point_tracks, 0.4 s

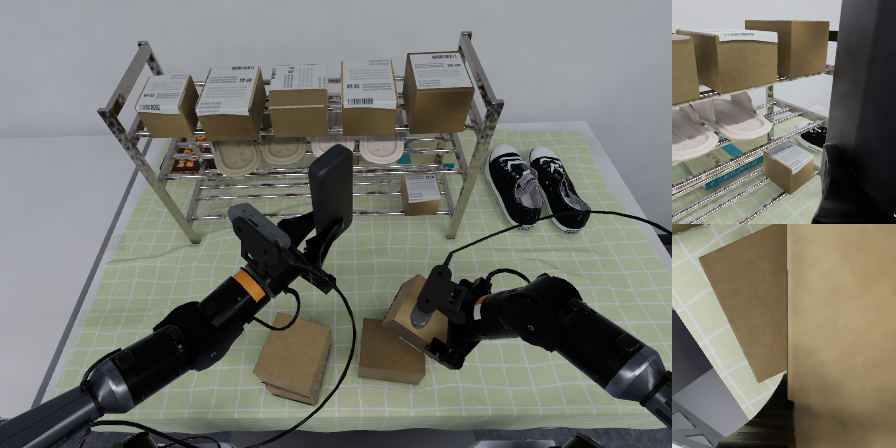R 176 167 597, -21 36 91, 52 -75 41, 80. L -12 -4 509, 68 -61 41, 73 54 -41, 24. Camera 749, -3 -58 -82
0: (484.7, 315.9, 0.487)
1: (430.0, 352.0, 0.576)
2: (454.0, 299.7, 0.617)
10: (263.0, 277.6, 0.460)
11: (339.0, 229.4, 0.500)
12: (316.6, 212.7, 0.518)

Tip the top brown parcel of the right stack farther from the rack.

0: (500.3, 309.4, 0.515)
1: (436.3, 319.8, 0.620)
2: (473.2, 281.6, 0.643)
10: (262.9, 277.6, 0.460)
11: (332.7, 224.7, 0.505)
12: (322.5, 217.1, 0.513)
